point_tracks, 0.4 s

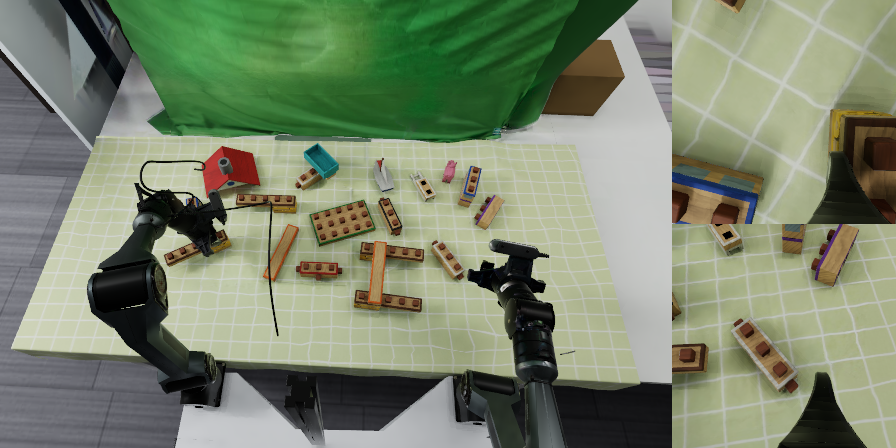R 346 94 860, 14 -25 96, 98 15 -11, 44. L -310 36 1021, 23 33 91, 45 79 -40, 31. Camera 977, 0 -46 -89
0: (512.8, 290.3, 0.745)
1: (481.7, 265.3, 0.863)
2: (512.4, 270.1, 0.856)
10: (187.6, 222.2, 0.911)
11: (217.8, 246.2, 1.010)
12: (211.2, 230.0, 1.031)

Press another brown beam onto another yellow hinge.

0: (513.0, 290.2, 0.744)
1: (481.5, 265.2, 0.863)
2: (512.8, 270.1, 0.856)
10: (188.1, 222.8, 0.914)
11: (219.0, 249.3, 1.010)
12: (210.7, 228.5, 1.037)
